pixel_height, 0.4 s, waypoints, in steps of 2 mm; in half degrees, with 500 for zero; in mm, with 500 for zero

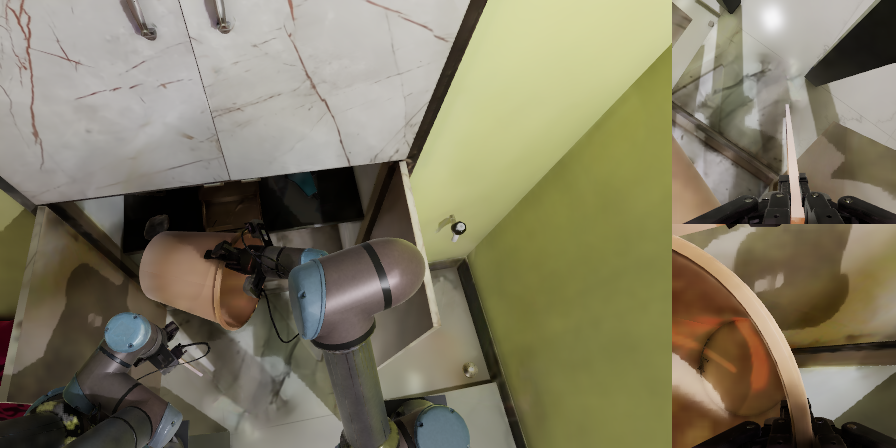R -238 1160 390, -89 41 21, -37 -90 21, 10. L -355 1247 176, -6 100 6, -70 0 -71, 9. Camera 2183, 6 92 39, 100 -7 0

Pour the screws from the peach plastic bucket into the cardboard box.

R208238528499521514490 L161346468500500500491
